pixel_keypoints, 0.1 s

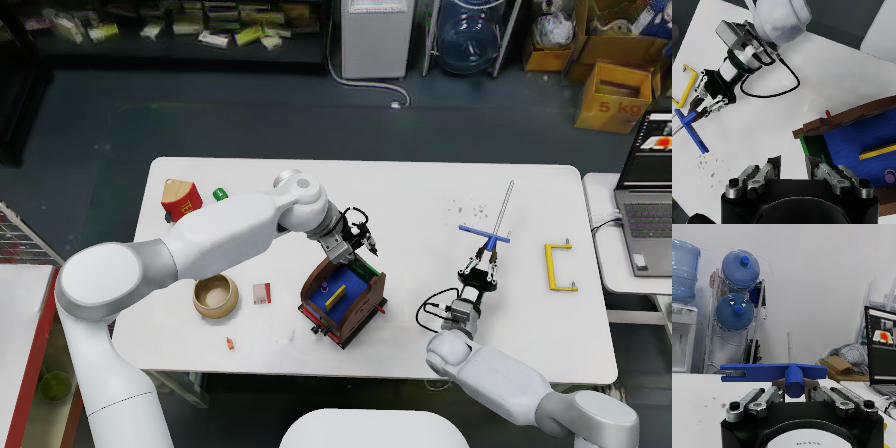R 370 50 1352, 43 -77 46, 89 27 -38, 20. L 73 72 1213, 45 37 81, -79 58 18, 28. Camera 1338, -2 -46 -89

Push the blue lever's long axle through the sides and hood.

R633606488643539483651542488 L510527497529563497547545493
